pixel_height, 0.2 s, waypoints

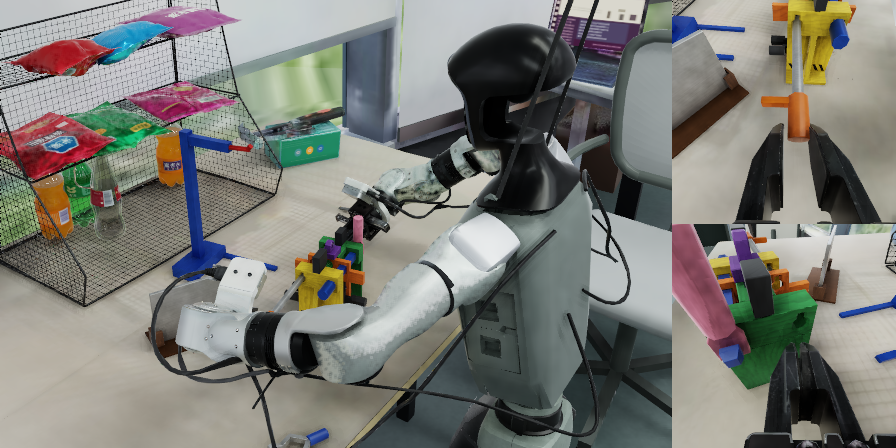R 2 639 1052, -62 35 -70, -74 0 67, 3. L -102 618 815, 29 58 76, 94 -2 -35, 16. Camera 710, 0 49 87, 100 0 0

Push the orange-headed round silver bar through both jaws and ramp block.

R337251071500500500499 L264324093500500501484
